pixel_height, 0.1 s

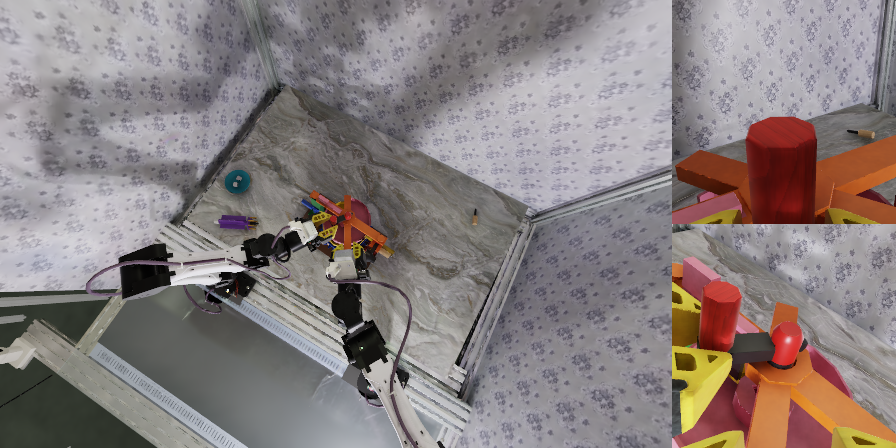R 33 670 92, 0 28 96, 96 -26 8, 28. L -12 704 166, 90 -5 44, 44 0 -90, 26. Camera 942, 0 97 23, 100 0 0

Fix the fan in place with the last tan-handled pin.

R353247277500501501501 L330224236500500500499
